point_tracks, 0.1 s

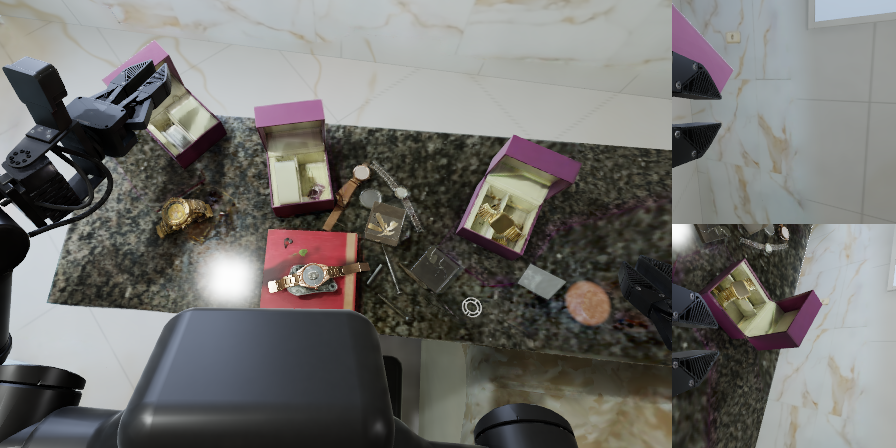R 411 64 588, -24 -57 79, 96 -27 10, 21. L -282 -237 676, 34 -75 56, 94 30 -16, 21. Camera 761, -1 -29 -96
0: (719.4, 339.0, 0.493)
1: (623.1, 275.1, 0.586)
2: (649.9, 266.5, 0.590)
10: (107.6, 120.3, 0.608)
11: (167.9, 76.3, 0.672)
12: (144.9, 69.9, 0.679)

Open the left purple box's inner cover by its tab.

0: (719.4, 339.0, 0.493)
1: (623.3, 275.0, 0.586)
2: (649.7, 266.6, 0.590)
10: (124.3, 120.3, 0.617)
11: (180.2, 79.1, 0.688)
12: (157.7, 74.3, 0.694)
